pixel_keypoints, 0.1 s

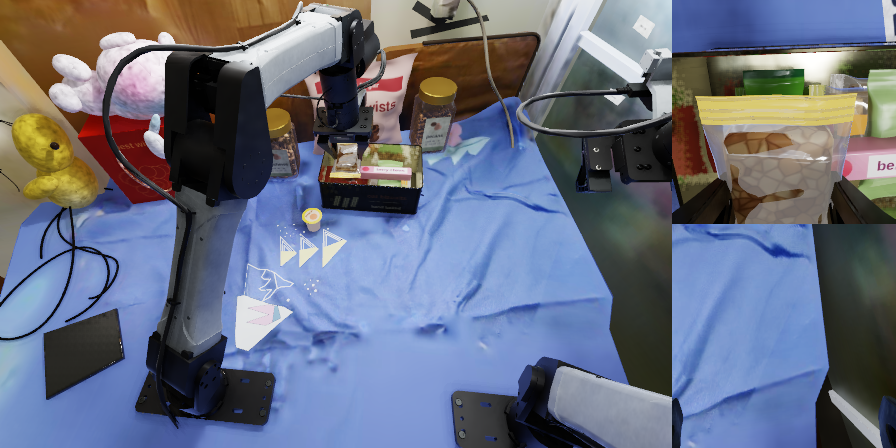R 353 -50 397, 21 26 94, 97 2 -23, 98. L 24 -141 659, 12 52 85, 98 6 -18, 47. Camera 542, -5 -60 -79

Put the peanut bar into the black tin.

R869361500734439502851438499 L502331529514404529503403516
